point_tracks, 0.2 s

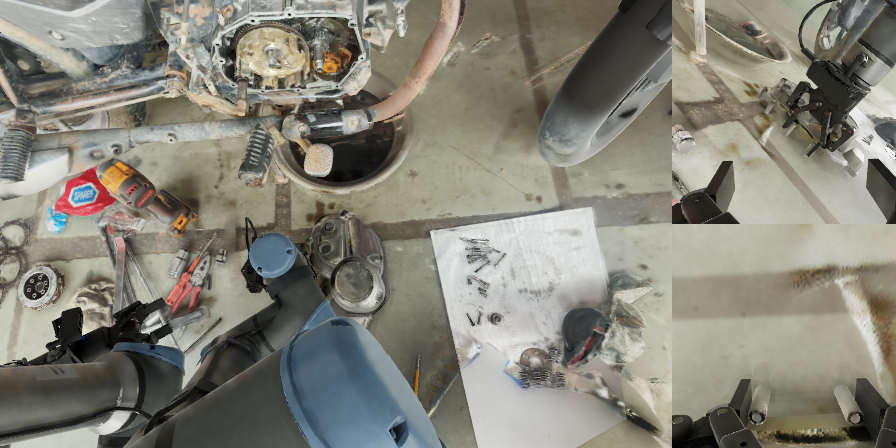R -72 137 934, 10 29 95, -2 -96 29, 71. L -348 186 812, 85 -43 30, 48 41 -78, 88. Camera 944, -10 -28 -95
0: (295.6, 272.9, 0.820)
1: (305.6, 300.8, 0.921)
2: (305.9, 262.6, 0.947)
10: (109.3, 343.4, 0.776)
11: (172.5, 329.3, 0.770)
12: (165.0, 298.9, 0.854)

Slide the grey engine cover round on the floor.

0: (288.5, 268.8, 0.821)
1: (298.5, 288.3, 0.928)
2: (300.5, 267.4, 0.942)
10: (109.4, 343.6, 0.776)
11: (172.6, 329.4, 0.770)
12: (165.0, 299.0, 0.854)
